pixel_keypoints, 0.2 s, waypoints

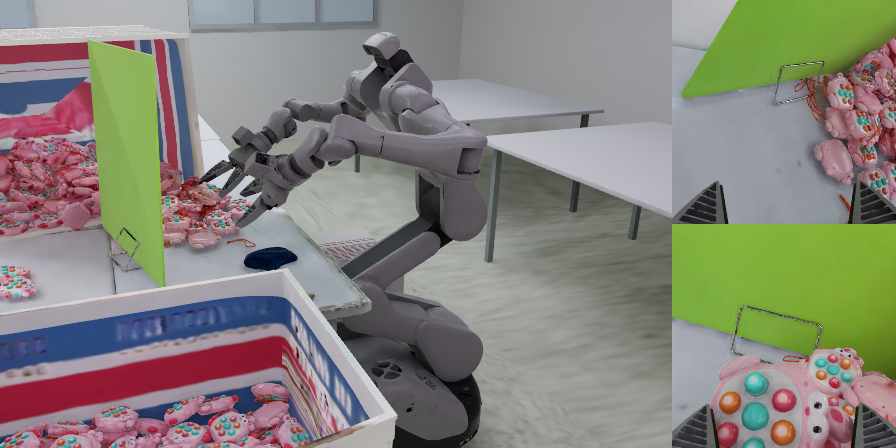R -388 -113 2055, -65 67 -36, -72 -39 57, 93. L -241 -40 1698, -64 41 65, 4 -83 56, 87. Base. Camera 760, 0 -94 -34

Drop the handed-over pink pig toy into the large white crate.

R406416496391456493374447479 L434447524414450527409504529 B500500500
